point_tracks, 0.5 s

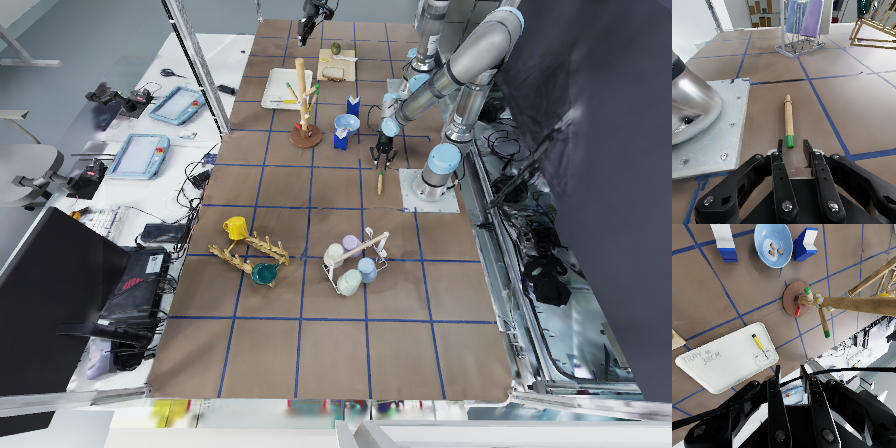R -156 -832 1225, -39 64 66, -32 58 -75, 34. L 218 -274 1291, -11 96 25, -99 -13 5, 35. Camera 1015, 3 -49 -87
0: (310.5, 12.3, 1.146)
1: (304.4, 42.4, 1.245)
2: (299.5, 43.2, 1.205)
10: (385.1, 141.6, 1.261)
11: (375.5, 166.7, 1.292)
12: (386.7, 168.0, 1.289)

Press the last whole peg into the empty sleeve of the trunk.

10: (384.6, 146.6, 1.266)
11: (375.1, 171.5, 1.297)
12: (386.1, 172.9, 1.294)
